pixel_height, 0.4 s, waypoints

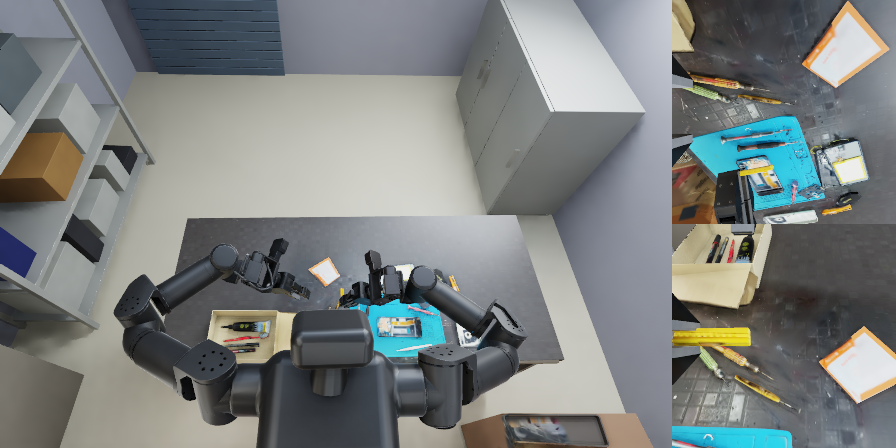R 48 1190 450, -62 78 -1, 78 62 3, 12. L -93 1162 467, 63 77 -7, 74 -63 -22, 35. Camera 1329, 1 84 54, 100 -2 0

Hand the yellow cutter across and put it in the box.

R325306145498503513488 L312292173489475490499
